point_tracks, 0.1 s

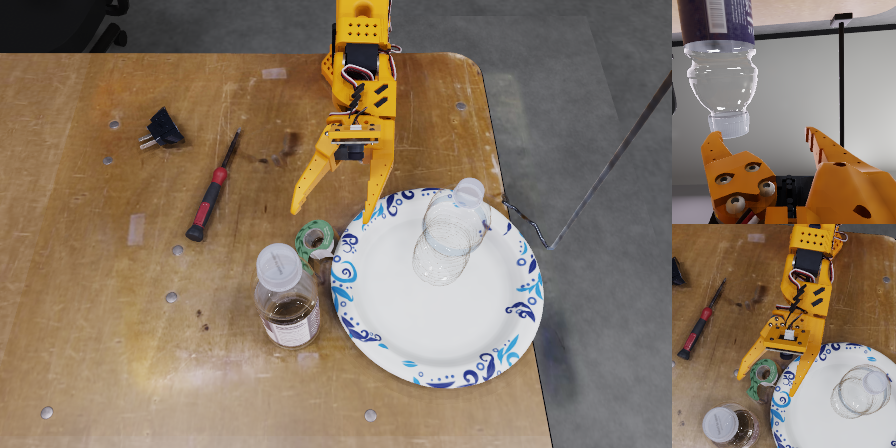R 9 -12 478, -5 97 -25, 100 3 -8, 58. Camera 601, 0 -45 -89
0: (351.3, 95.6, 0.508)
1: (304.7, 210.4, 0.481)
2: (387.7, 212.8, 0.475)

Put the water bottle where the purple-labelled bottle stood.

0: (368.1, 76.5, 0.504)
1: (329.8, 193.6, 0.475)
2: (414.0, 191.1, 0.471)
